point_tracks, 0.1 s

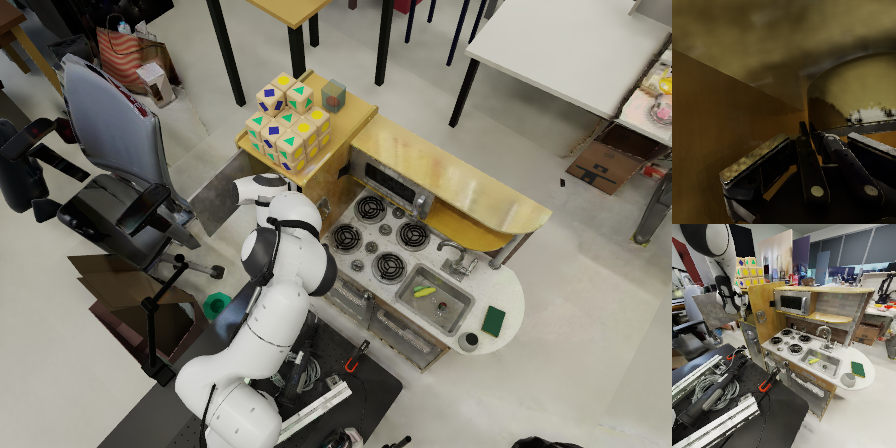R -51 -163 1516, 73 -20 66, -51 -80 32, 8. Camera 1515, 0 -46 -89
0: (294.5, 182.3, 1.437)
1: (323.4, 180.7, 1.511)
2: (319.4, 174.7, 1.520)

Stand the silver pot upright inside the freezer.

0: (292.7, 181.4, 1.439)
1: (320.6, 179.5, 1.517)
2: (317.8, 175.2, 1.524)
